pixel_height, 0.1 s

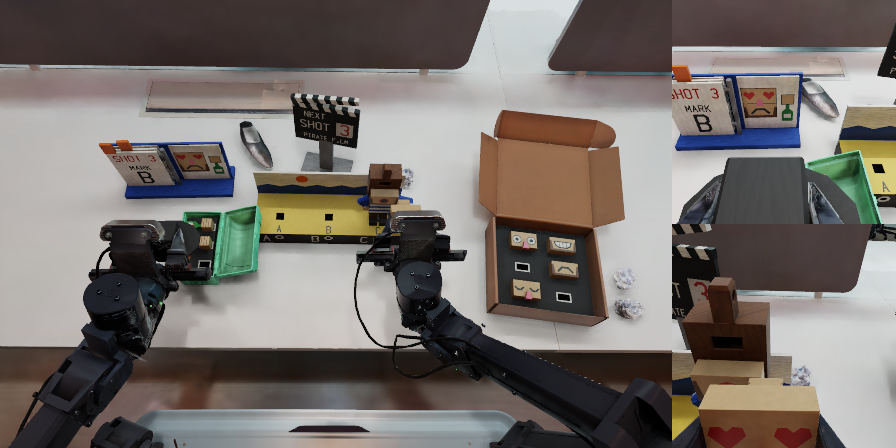R 126 688 364, -1 20 98, 100 0 1, 50. L -256 644 309, 1 31 95, 100 -4 0, 36. Camera 876, 1 89 46, 100 -1 0

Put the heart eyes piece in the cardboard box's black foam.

R422220190484502502458 L165236232500500500493
